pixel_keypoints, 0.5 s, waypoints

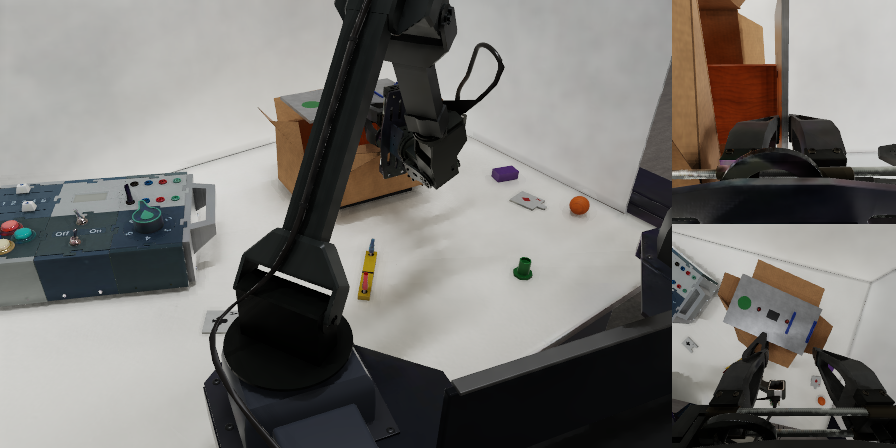R 110 -300 971, -26 65 71, 65 -42 63, 66. L 54 -187 1000, -44 -53 72, 2 -81 -58, 6. Camera 586, 0 -83 -56

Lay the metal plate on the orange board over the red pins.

R607136503557238505598228501 L569380501533317497532349505
